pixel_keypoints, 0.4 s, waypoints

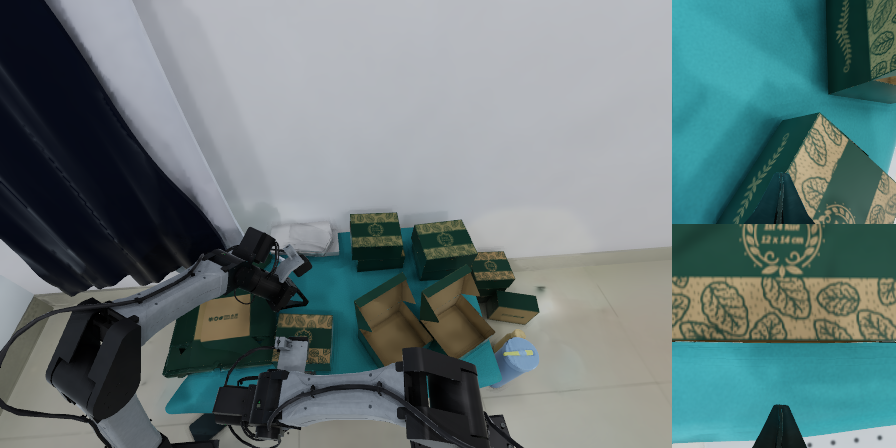R -84 336 695, 4 20 98, 100 0 -4, 0. L -81 187 785, 70 46 55, 47 28 -83, 0. Camera 833, -3 -62 -78

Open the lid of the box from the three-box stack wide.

R451761512458729511467730511 L427591510469622506466616506
